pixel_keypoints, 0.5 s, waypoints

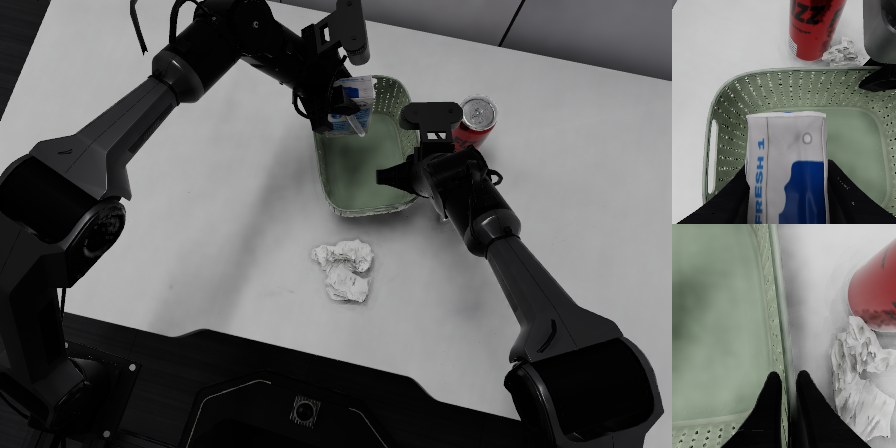R 125 -78 819, -3 -13 99, 100 -2 3, 3. L 18 -174 748, 58 16 80, 11 95 -28, 31. Camera 847, 0 -26 -97

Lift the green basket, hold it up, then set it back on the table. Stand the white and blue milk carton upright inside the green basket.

R601427500577422500589421500 L469313603520363595519344583
